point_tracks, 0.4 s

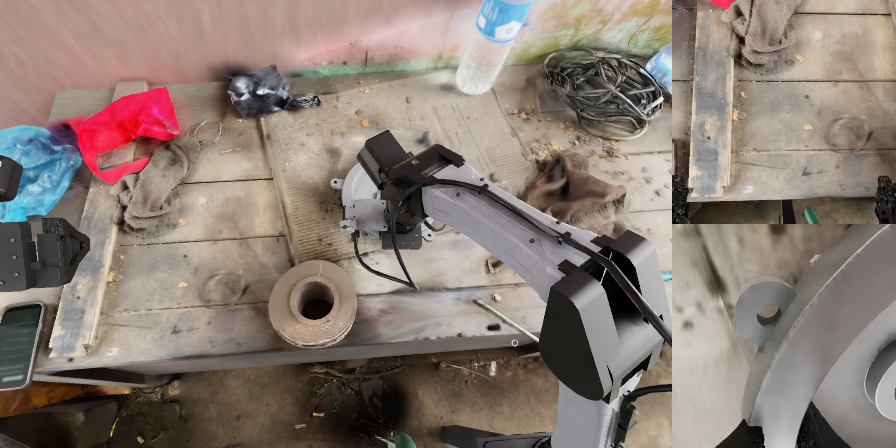R 109 16 722, 1 30 95, 1 -95 30, 14. L -340 26 445, 0 -8 100, 100 -5 0, 94. Camera 704, 0 -42 -91
0: (404.3, 211.3, 0.607)
1: (394.5, 241.6, 0.717)
2: (393.8, 224.0, 0.727)
10: (-67.2, 266.2, 0.326)
11: (90.3, 244.3, 0.445)
12: (-8.5, 248.9, 0.445)

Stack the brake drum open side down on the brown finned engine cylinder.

0: (418.8, 196.2, 0.536)
1: (399.4, 218.7, 0.652)
2: (399.3, 207.1, 0.656)
10: (-37.8, 245.9, 0.344)
11: (111.0, 222.9, 0.457)
12: (21.3, 221.4, 0.467)
